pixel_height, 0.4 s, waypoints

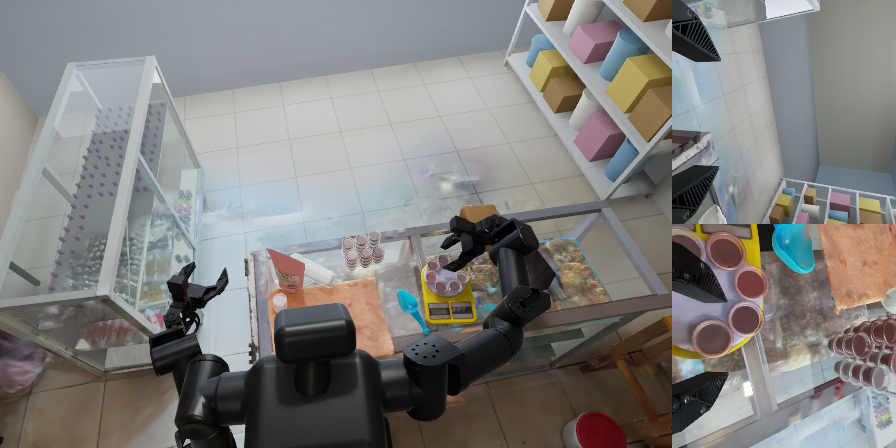R 356 1260 683, -49 87 4, 8 0 100, 76. L -423 1190 631, 20 27 94, 98 0 -21, 103. Camera 1328, -1 84 55, 100 1 0

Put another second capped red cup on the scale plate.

R429253109500500500501
